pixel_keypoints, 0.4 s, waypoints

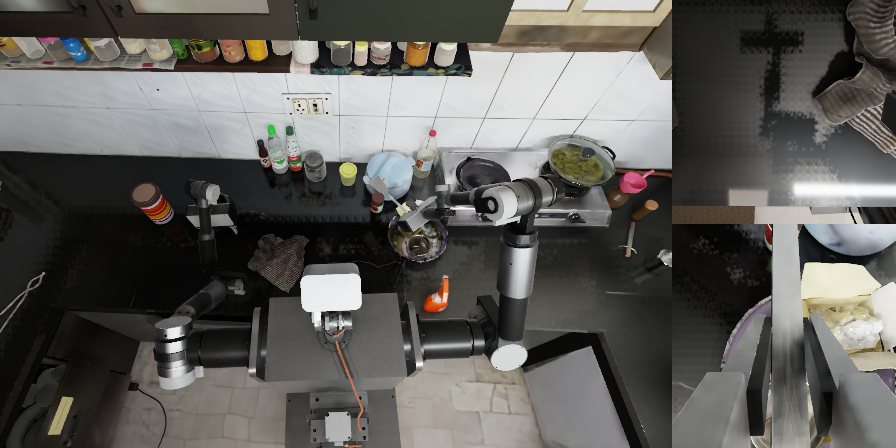R 264 -36 1291, -17 -2 99, 82 -56 13, 11. L -423 29 1333, 6 47 88, 100 -5 -4, 82. Camera 1358, -2 -50 -87

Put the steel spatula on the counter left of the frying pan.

R552503518540503518544499516 L377488500401510500377512500
